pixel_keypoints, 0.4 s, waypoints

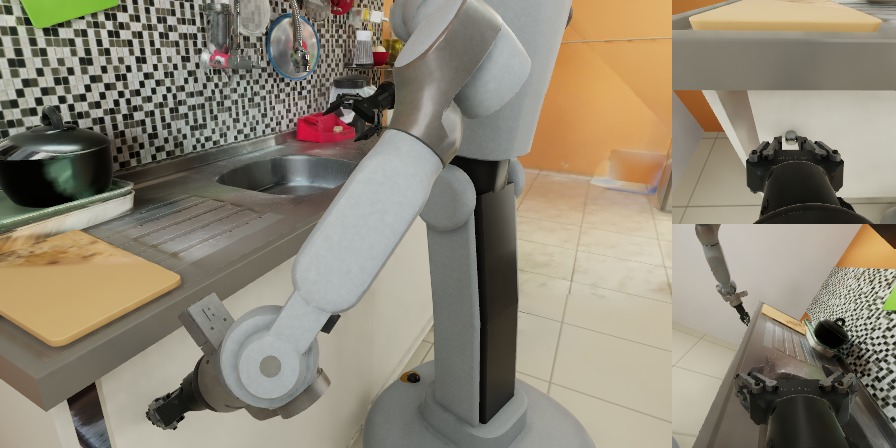R 6 -225 1018, -69 54 -48, -71 -65 29, 101. L -248 259 610, -65 45 62, 53 -32 79, 28. Camera 304, 0 -93 -37

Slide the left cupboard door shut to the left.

R536325500522381499484333502 L345772453319783454292815456
